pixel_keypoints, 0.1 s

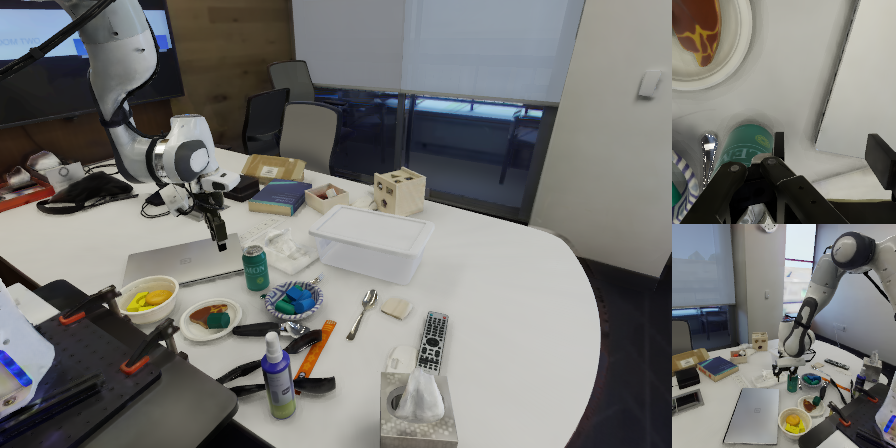R -321 52 1023, 5 87 49, -53 -40 75, 62. Camera 659, -3 -88 -48

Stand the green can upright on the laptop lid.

R385464481400538470387512490
